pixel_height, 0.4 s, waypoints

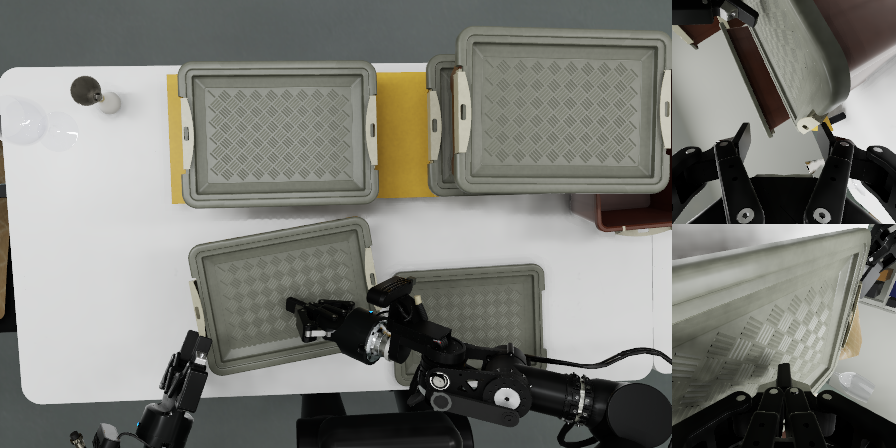R 4 892 -176, -76 62 21, -65 -75 -13, 0. L -142 873 -221, 34 23 91, -40 91 -8, 66. Camera 1033, 8 100 -5, 100 -8 0

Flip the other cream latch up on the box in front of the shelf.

R296304136500501498500 L205337165501500500499
